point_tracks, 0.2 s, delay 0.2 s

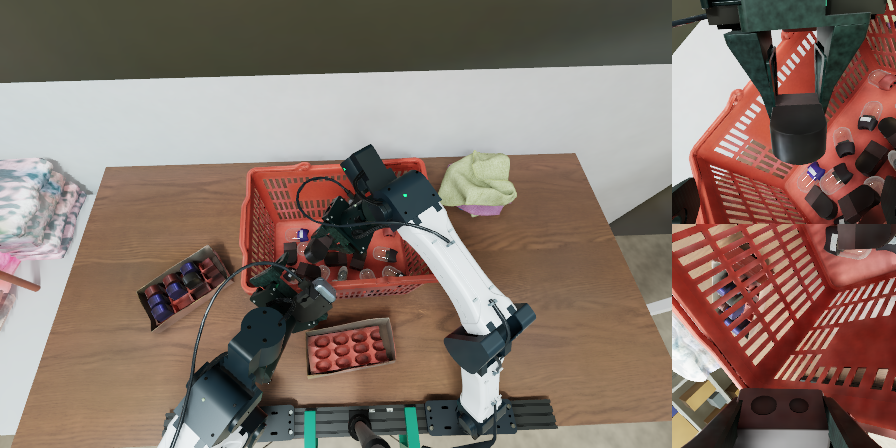R -26 32 683, -64 37 68, 69 67 28, 36. L -64 91 616, 30 -63 71, 66 68 33, 88. Camera 916, 0 -46 -89
0: (364.2, 217.0, 0.602)
1: (313.5, 230.5, 0.675)
2: (332.8, 248.7, 0.691)
10: (273.1, 329.8, 0.530)
11: (321.1, 291.5, 0.633)
12: (280.2, 254.4, 0.598)

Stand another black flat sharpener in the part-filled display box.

0: (363.3, 217.2, 0.593)
1: (312.2, 232.2, 0.664)
2: (328.0, 247.4, 0.678)
10: (273.1, 329.9, 0.530)
11: (321.3, 291.6, 0.633)
12: (280.1, 254.4, 0.598)
